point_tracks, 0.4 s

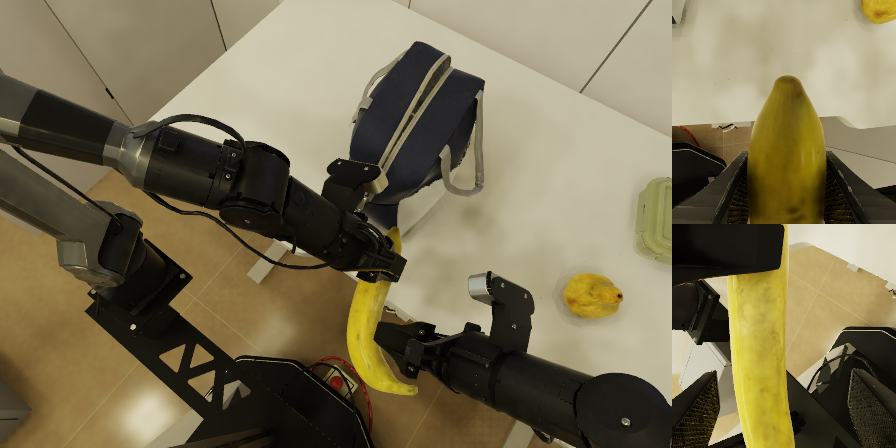R 82 131 479, -60 -8 79, 75 30 60, 69. L 58 52 525, 60 39 70, 67 23 -70, 33. Camera 657, 0 -41 -91
0: (504.5, 377.8, 0.384)
1: (381.5, 332.8, 0.453)
2: (431.6, 343.4, 0.506)
10: (322.9, 229.2, 0.441)
11: (398.9, 272.3, 0.506)
12: (367.1, 259.6, 0.544)

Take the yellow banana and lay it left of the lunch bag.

0: (536.6, 392.7, 0.360)
1: (401.8, 343.5, 0.430)
2: (453.3, 354.5, 0.482)
10: (272.9, 202.6, 0.446)
11: (342.0, 246.5, 0.528)
12: (314.7, 237.7, 0.554)
